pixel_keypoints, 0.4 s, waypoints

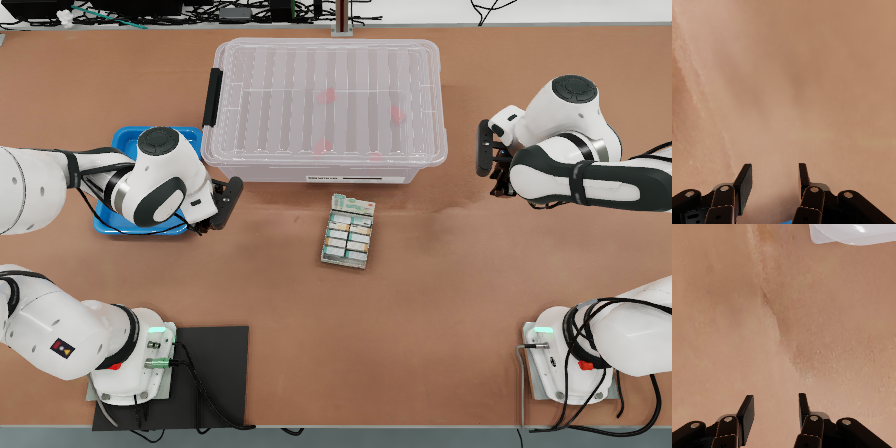R 389 -97 978, 0 35 94, 13 -93 34, 42. L -310 -13 1023, 0 38 92, -33 87 -36, 42. Camera 1040, -1 -35 -94

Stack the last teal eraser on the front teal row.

R678405500658456501658426499 L311413528324462527339430526
